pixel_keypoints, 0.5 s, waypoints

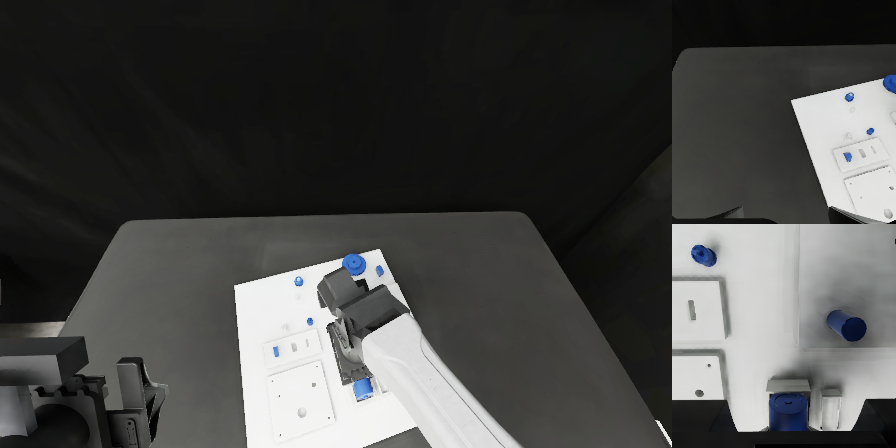R 45 289 528, -4 57 82, 96 -21 19, 29. L -258 217 355, -3 -18 98, 100 -1 3, 74. Camera 642, 1 -63 -77

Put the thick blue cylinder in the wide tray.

R534724504520733515529728505 L200892500332755500261759500
